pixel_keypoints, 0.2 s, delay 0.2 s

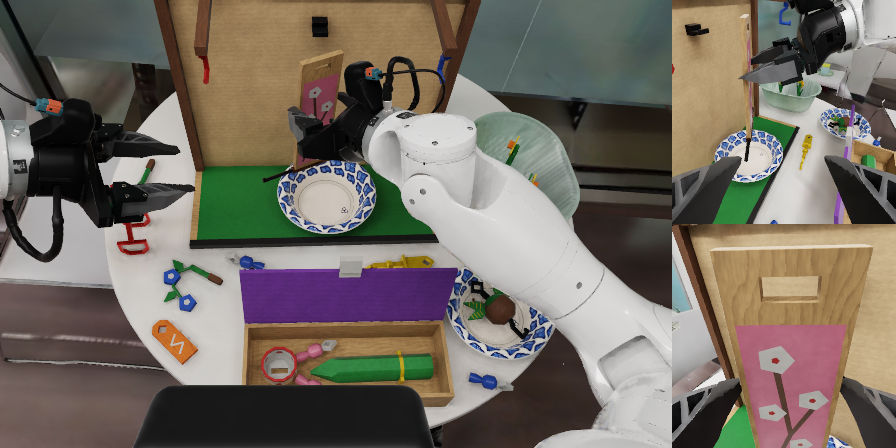R -26 -166 760, -50 -52 69, 86 -36 35, 59. L -188 -65 656, 81 -8 58, 45 73 -51, 55. Camera 847, 6 -53 -84

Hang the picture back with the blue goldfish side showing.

R544377483470339478491322464 L271366495388425461376345484
